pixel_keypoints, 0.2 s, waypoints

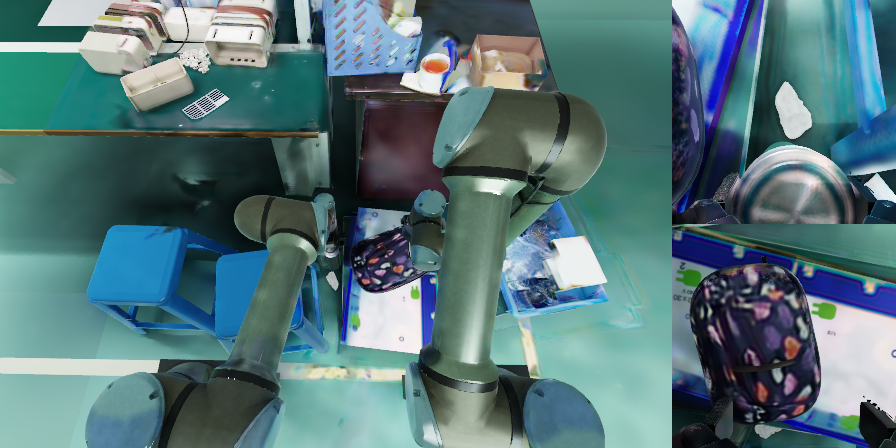R 242 75 1098, 1 41 91, 15 90 -41, 87. L -23 115 1423, 6 64 77, -100 9 1, 75. Camera 1531, -1 -41 -91

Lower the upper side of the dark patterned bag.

R578512500567510502574557498 L492514501488540501501538499
